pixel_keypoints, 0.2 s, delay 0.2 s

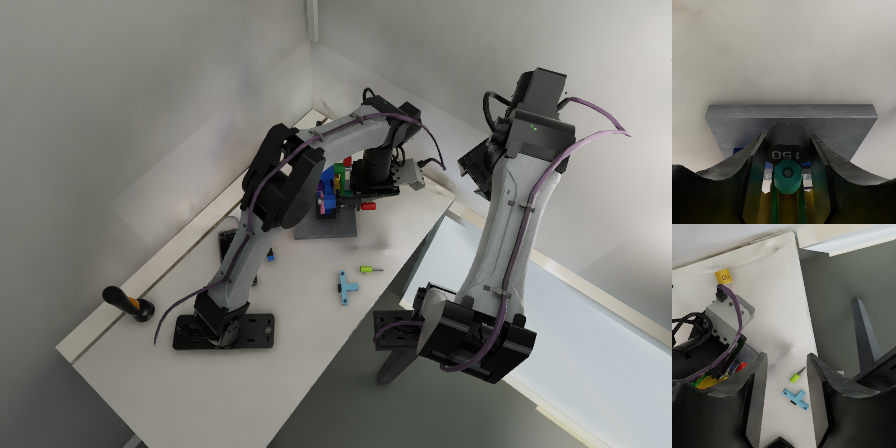R 246 -80 715, 18 -2 98, 58 81 -9, 32. L 47 -63 928, -1 51 86, 7 86 -51, 34. Camera 837, 1 -47 -88

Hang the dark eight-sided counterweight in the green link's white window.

R650422500627414501647452500 L520411499518471503517449496
